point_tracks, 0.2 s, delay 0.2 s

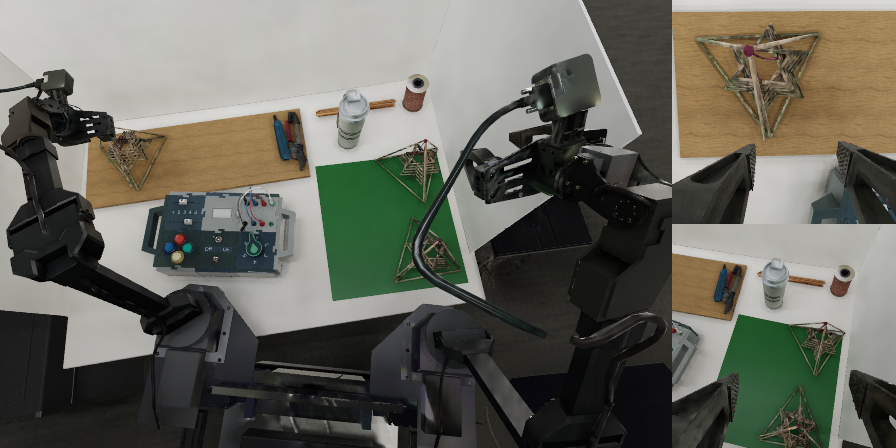R 209 -101 481, -25 -43 87, 94 -32 11, 68. L -560 -204 851, -5 -3 100, 99 -14 4, 52. Camera 995, 1 -31 -95
0: (563.5, 176.6, 0.377)
1: (462.4, 158.5, 0.477)
2: (521.1, 138.8, 0.486)
10: (63.7, 125.4, 0.731)
11: (114.9, 135.6, 0.852)
12: (84.0, 139.6, 0.849)

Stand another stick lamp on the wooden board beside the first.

0: (563.4, 176.8, 0.377)
1: (462.3, 158.7, 0.476)
2: (521.0, 138.9, 0.486)
10: (122.9, 145.1, 0.709)
11: (170.5, 155.3, 0.828)
12: (138.7, 154.2, 0.830)
